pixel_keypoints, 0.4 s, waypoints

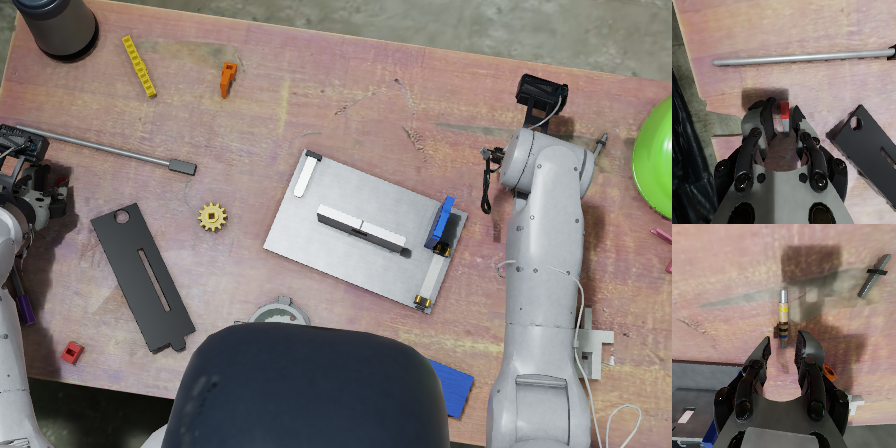R 281 -93 1278, 8 -10 99, 95 29 -5, 34. L -435 -61 1295, 16 -41 90, 96 28 -4, 20. Camera 1303, 0 -15 -99

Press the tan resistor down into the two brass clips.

R694414500668403500698417500 L175498484226455485203445485
